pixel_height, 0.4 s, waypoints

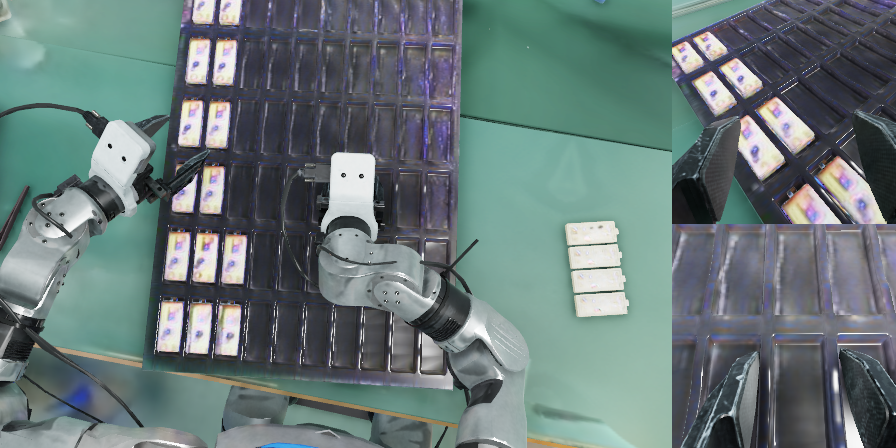R 22 739 187, 7 66 75, 100 -3 -6, 43. L -182 675 220, 60 39 69, 74 5 -67, 59. Camera 777, 0 98 17, 100 0 0

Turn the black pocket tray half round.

R353177044502501502483 L179135108502499499501
